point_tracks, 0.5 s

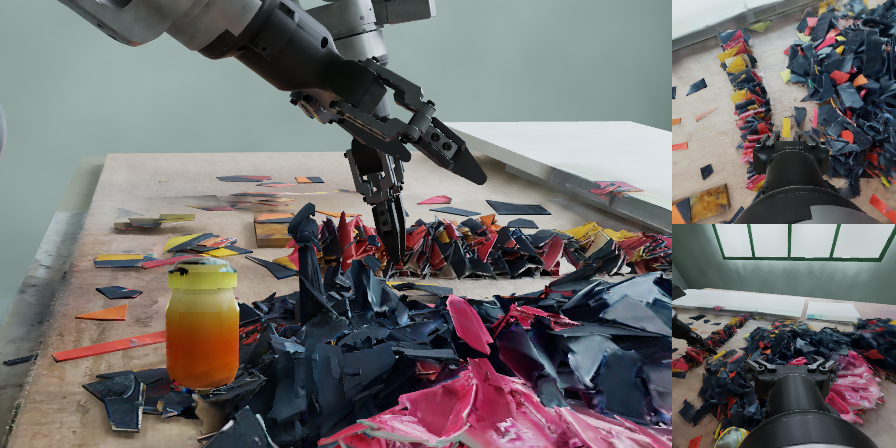R 74 -38 784, 74 51 43, 40 19 -90, 102. L 61 23 1135, 25 96 14, -20 19 -96, 36. Camera 284, 1 -98 -20
0: (313.1, 67.0, 0.732)
1: (405.1, 156.3, 0.839)
2: (492.3, 181.9, 0.730)
10: (368.8, 128.9, 1.118)
11: (394.0, 253.8, 1.108)
12: (402.4, 241.8, 1.162)

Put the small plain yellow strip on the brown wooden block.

10: (373.5, 141.9, 1.121)
11: (398.4, 266.7, 1.110)
12: (407.1, 254.1, 1.164)
